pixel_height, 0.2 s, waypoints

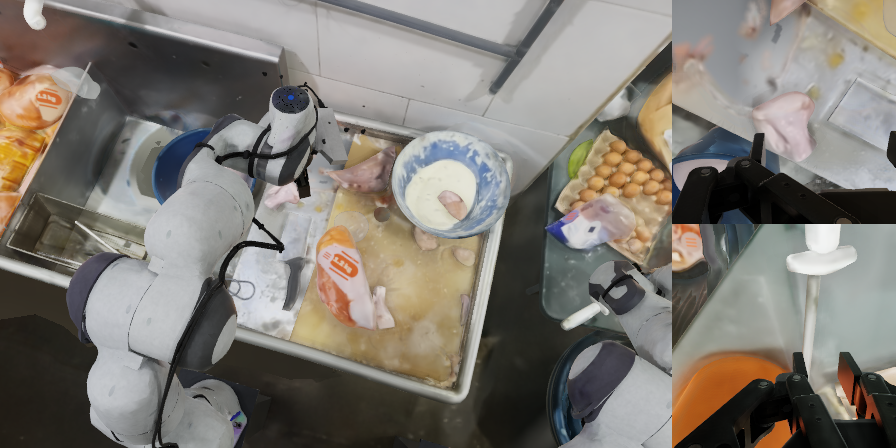R 750 1237 207, 23 97 10, -46 2 89, 29. L -91 1127 470, -3 100 -2, 25 -1 -97, 88. Camera 1518, 0 95 30, 100 0 0

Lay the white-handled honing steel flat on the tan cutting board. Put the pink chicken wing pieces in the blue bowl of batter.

R636291275503500499501 L290177377503493497501
